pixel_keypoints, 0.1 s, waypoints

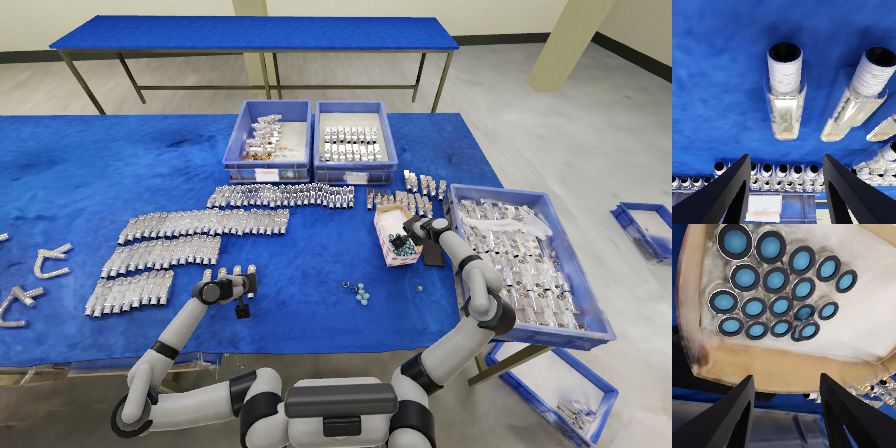R 299 48 1110, 3 29 96, -53 -81 27, 41. L -322 210 1028, -9 11 99, -99 11 -10, 45. Camera 1013, 2 -63 -77

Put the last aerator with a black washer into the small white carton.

R588516479585541478574518482 L403592500400588500421585501
